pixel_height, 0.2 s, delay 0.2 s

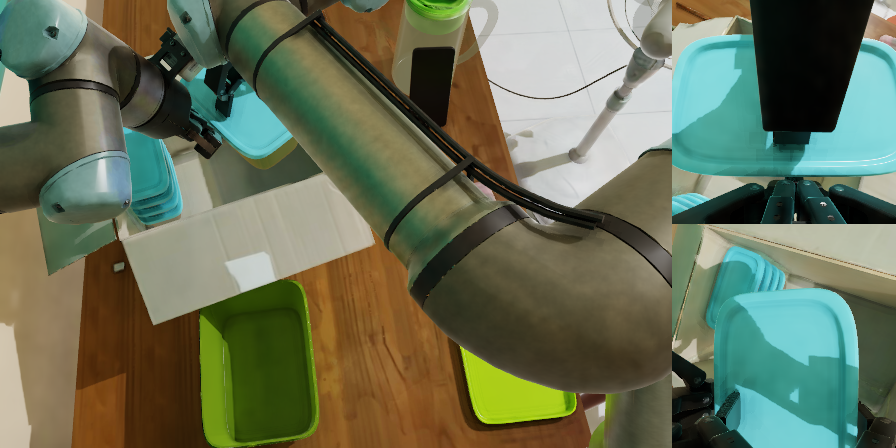R -123 639 480, -29 92 -27, 67 40 63, 84. L -171 653 431, 29 92 27, 68 0 -73, 0. Camera 901, 0 91 42, 100 0 0

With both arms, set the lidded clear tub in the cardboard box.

R244101262499499500499 L212134250501500500499
